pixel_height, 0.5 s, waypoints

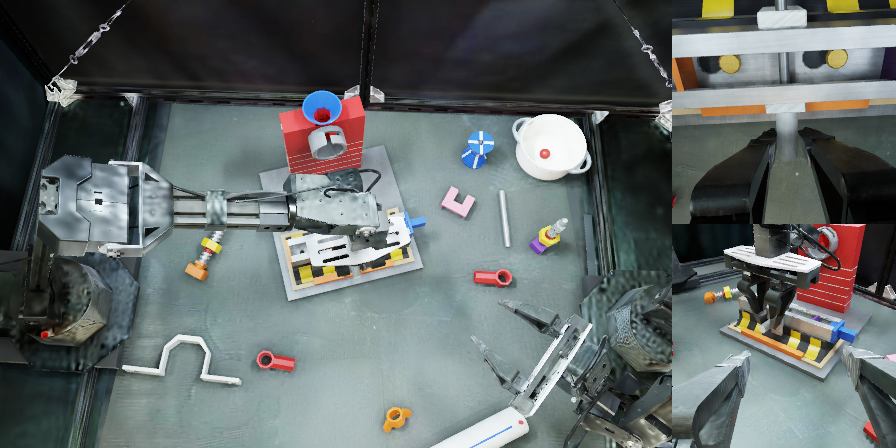R 216 781 149, -77 6 64, 64 -3 77, 60. L 30 881 260, -2 100 2, 97 1 25, 14. Camera 943, 0 93 36, 100 0 0

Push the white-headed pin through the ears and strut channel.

R492323162500500500500 L356266082500501502512
